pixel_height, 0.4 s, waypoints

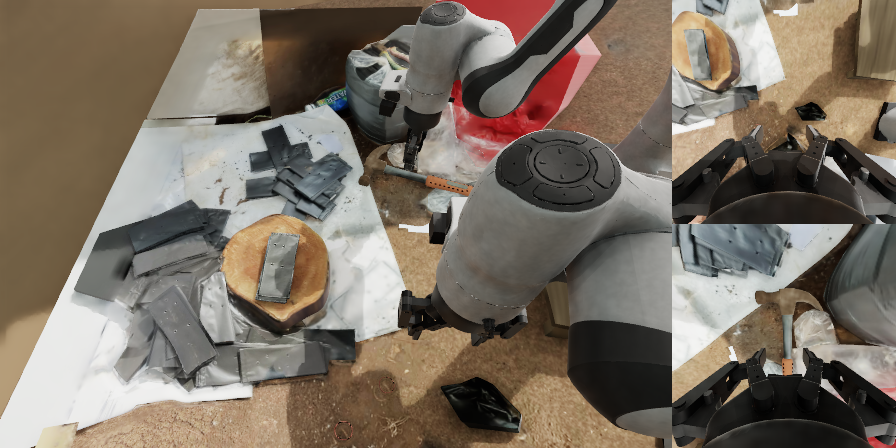R 173 713 656, 0 100 -1, 36 0 93, 58. L 141 534 186, 0 100 2, 99 0 -11, 68. Camera 806, 0 83 55, 100 0 0

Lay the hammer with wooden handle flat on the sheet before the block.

R414154095500500500501 L496360280498499500500
